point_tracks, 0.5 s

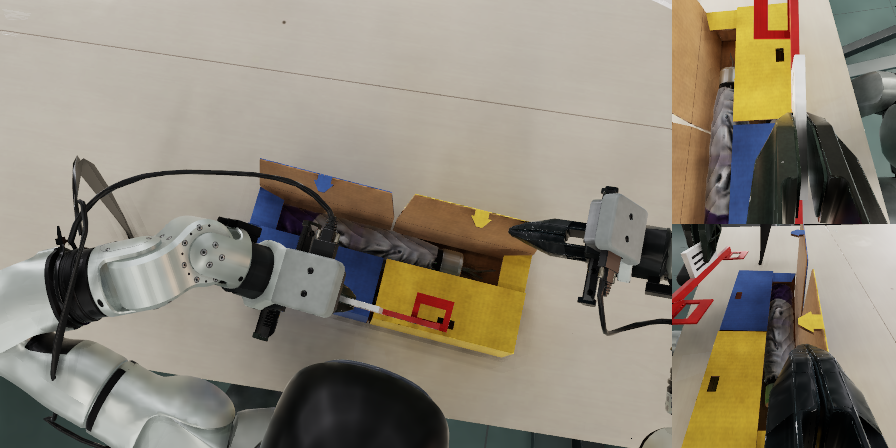R 183 9 757, -91 -15 39, 25 -95 20, 0. L 9 75 761, 76 30 57, -28 95 -13, 6. Camera 922, 0 -22 -98
0: (654.6, 253.2, 0.710)
1: (521.3, 242.5, 0.755)
2: (525.3, 223.1, 0.759)
10: (243.3, 267.6, 0.692)
11: (341.2, 312.8, 0.759)
12: (348.4, 287.7, 0.762)

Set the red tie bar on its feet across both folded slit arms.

0: (654.7, 253.2, 0.710)
1: (521.4, 242.5, 0.755)
2: (525.4, 223.0, 0.759)
10: (245.3, 270.0, 0.694)
11: (341.6, 315.7, 0.761)
12: (347.8, 296.3, 0.764)
